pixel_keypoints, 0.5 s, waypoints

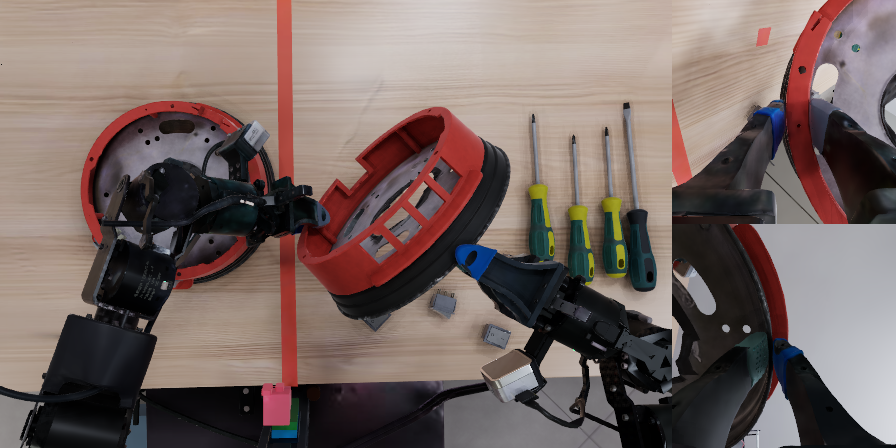R 111 26 538, -88 -47 -12, 10 7 -99, 5. L -22 -5 702, 74 9 67, 67 -23 -71, 13. Camera 808, 4 0 -100

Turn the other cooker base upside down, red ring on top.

R736636499615540526634550472 L391478503485490509474496496
